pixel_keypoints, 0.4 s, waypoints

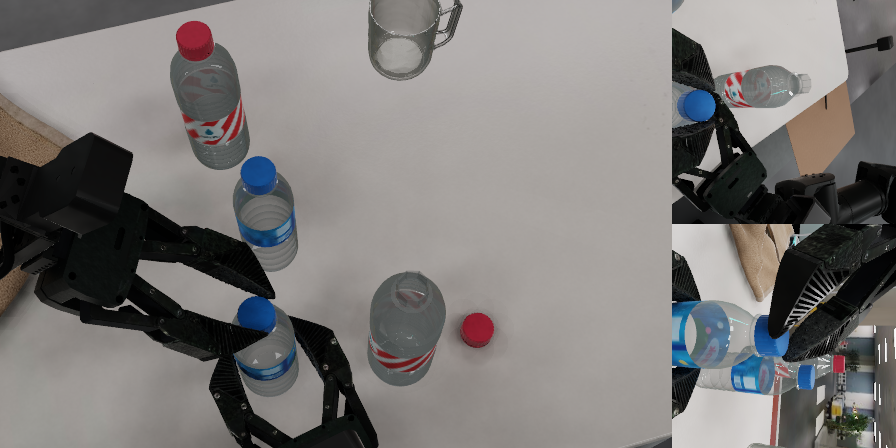R -68 98 773, -42 -69 59, 90 -40 18, 53. L -61 70 683, 78 36 51, -15 90 -41, 30. Camera 824, 0 -41 -91

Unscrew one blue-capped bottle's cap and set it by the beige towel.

R479835499391690501456644499 L279617480425671502419601496
